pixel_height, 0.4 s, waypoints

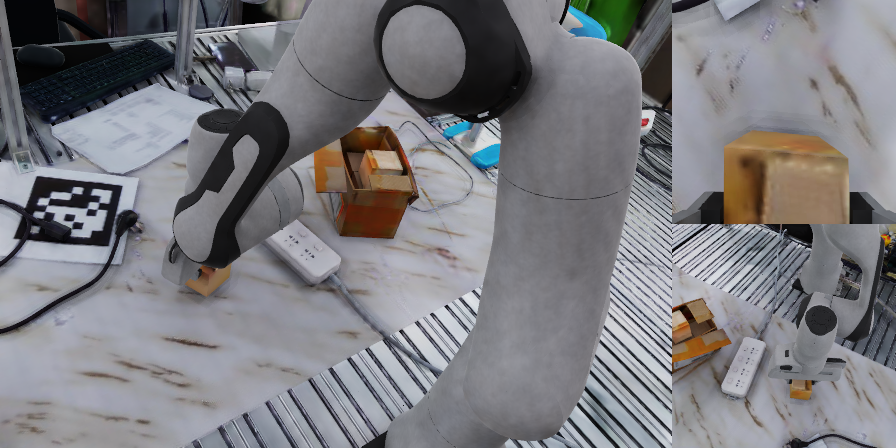R -35 746 621, 1 100 0, 44 0 90, 57. Camera 815, 17 69 70, 97 -24 0

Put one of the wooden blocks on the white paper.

R203257058500498501493
